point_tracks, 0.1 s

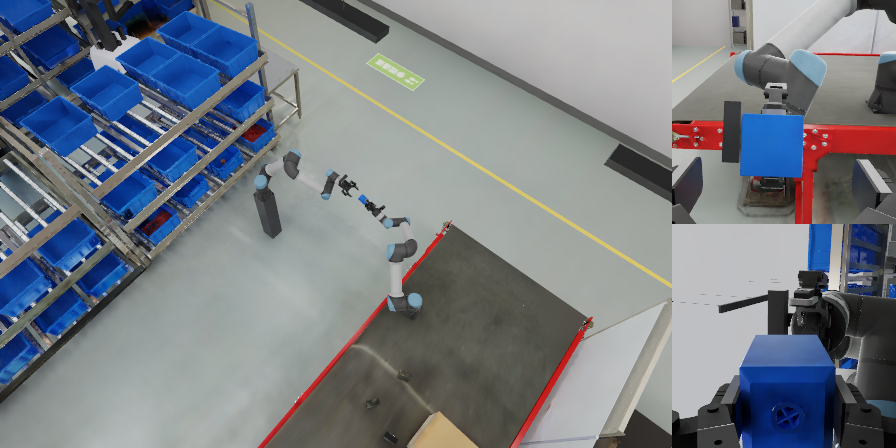R 253 -191 3675, -71 -70 -10, -33 20 92, 44. L 161 -266 3671, 77 62 -15, -62 68 -39, 85. Camera 3416, 1 -48 -88
0: (375.4, 211.5, 3.687)
1: (367.0, 200.8, 3.645)
2: (364.1, 202.6, 3.704)
10: (344.0, 184.3, 3.689)
11: (351.2, 196.9, 3.651)
12: (358.6, 188.9, 3.691)

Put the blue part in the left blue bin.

0: (373.8, 212.0, 3.695)
1: (364.7, 201.7, 3.672)
2: (363.6, 202.4, 3.693)
10: (344.1, 184.3, 3.689)
11: (351.2, 196.9, 3.651)
12: (358.6, 188.9, 3.691)
